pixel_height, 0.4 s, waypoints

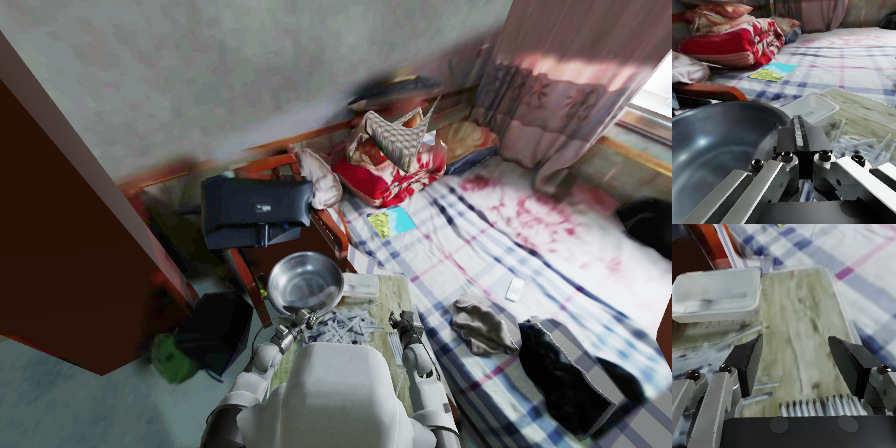R 299 1174 512, 3 63 78, 99 7 -10, 60. L -43 1103 517, 59 25 77, 79 1 -61, 0. Camera 1327, 2 75 66, 100 -2 0

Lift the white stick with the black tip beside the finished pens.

R400345090448512507500 L350330158499557500500
